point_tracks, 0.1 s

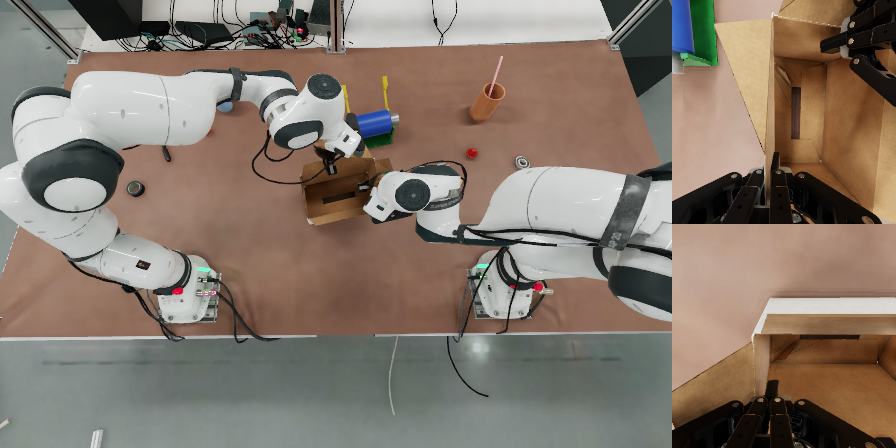R 119 -135 974, -12 -20 97, -97 24 -7, 1. L -24 -177 954, 1 30 95, 24 93 -29, 4. Camera 1051, -1 -30 -95
0: (383.1, 184.6, 0.857)
1: (376.3, 181.0, 0.975)
2: (369.9, 182.5, 0.973)
10: (327.0, 146.8, 0.840)
11: (329.2, 170.7, 0.951)
12: (327.4, 164.2, 0.958)

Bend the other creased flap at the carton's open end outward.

0: (383.2, 184.4, 0.857)
1: (376.5, 180.8, 0.975)
2: (370.1, 182.3, 0.973)
10: (327.1, 147.6, 0.846)
11: (329.1, 171.1, 0.957)
12: (327.6, 165.5, 0.963)
